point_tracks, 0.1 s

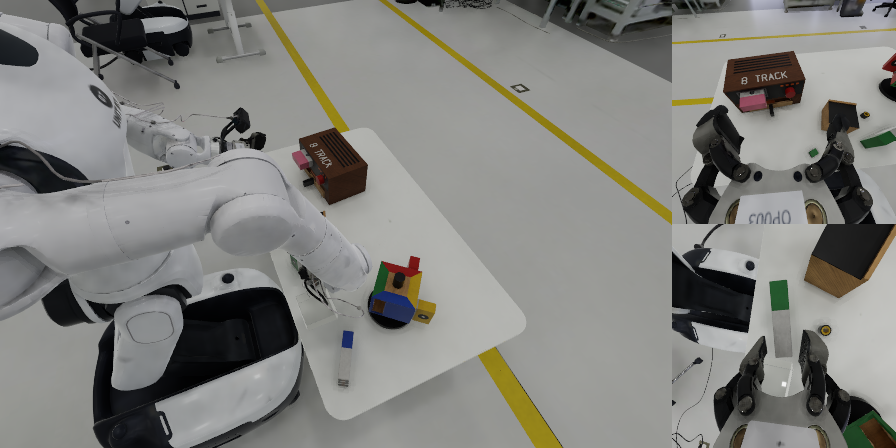R -72 118 902, -38 10 92, 83 -41 38, 47. L -200 -213 991, 91 -4 40, 29 75 -59, 120. Camera 865, 0 -62 -78
0: (325.0, 267.2, 0.791)
1: (299.6, 272.0, 0.889)
2: (320.3, 260.9, 0.915)
10: (229.5, 152.4, 0.943)
11: (274.7, 169.3, 0.949)
12: (266.8, 140.8, 1.033)

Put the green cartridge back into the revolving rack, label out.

0: (324.1, 254.6, 0.789)
1: (299.8, 261.3, 0.888)
2: (322.6, 255.6, 0.913)
